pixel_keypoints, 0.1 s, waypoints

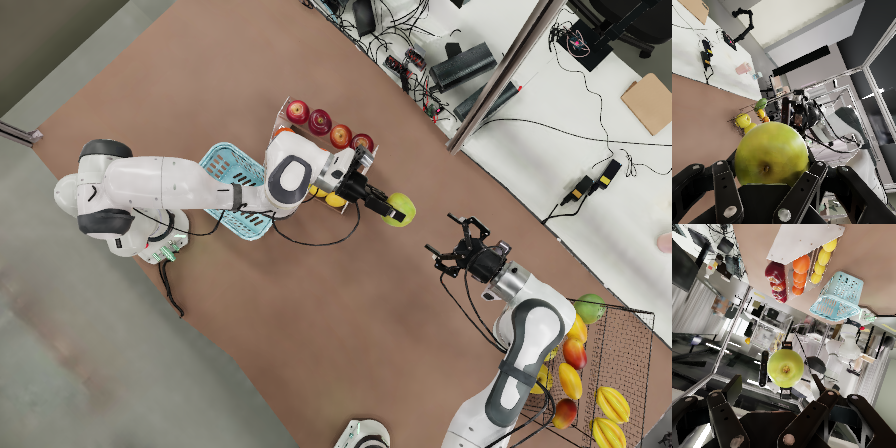R 247 14 1016, -77 -59 25, -51 80 31, 89. L 159 -27 1027, 87 47 16, 1 32 -95, 80. Camera 1563, 0 -11 -99

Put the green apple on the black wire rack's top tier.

R636552500610479497582531495 L530443503575482517571472481
